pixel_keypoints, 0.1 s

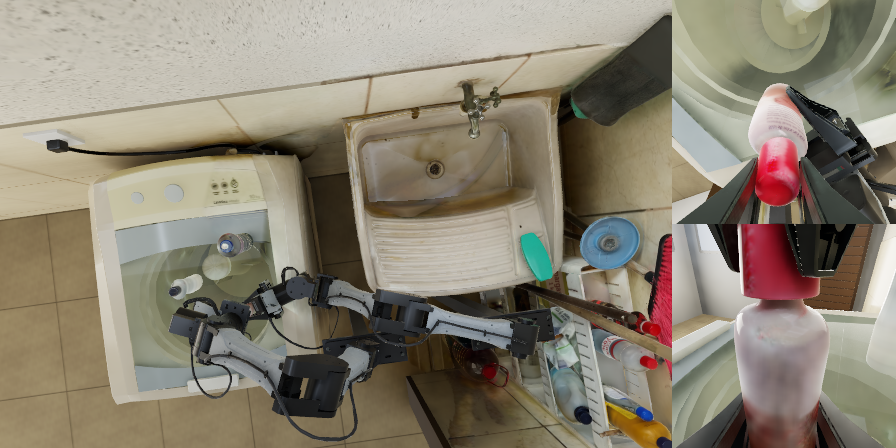R -242 235 1242, -90 43 1, -43 -90 -2, 38. L -240 234 1155, 2 3 100, 25 -97 2, 27. Camera 1379, 0 -4 -100

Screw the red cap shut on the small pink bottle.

R450603500412636500408626500 L392653506406634505402645505
